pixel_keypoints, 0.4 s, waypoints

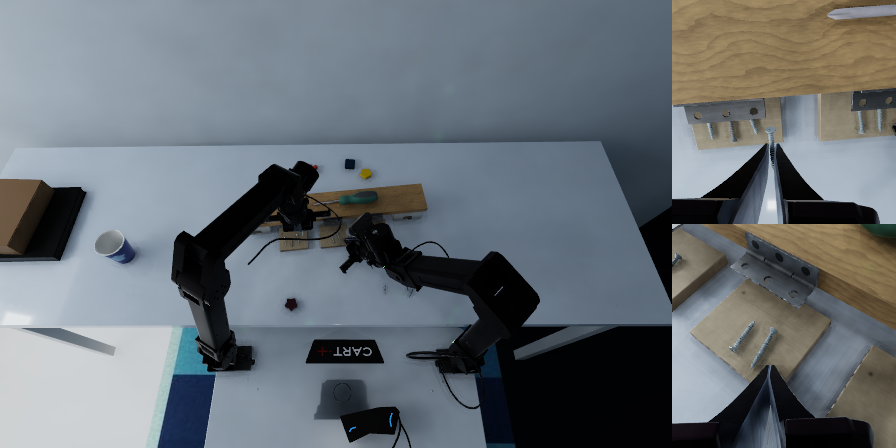R 33 50 1016, -57 -21 79, 70 -62 34, 1. L -92 15 972, 10 42 90, 99 -9 -7, 4. Camera 933, -1 -49 -87

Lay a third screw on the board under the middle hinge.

R540544501508532500515523503 L475487519485514519479515518
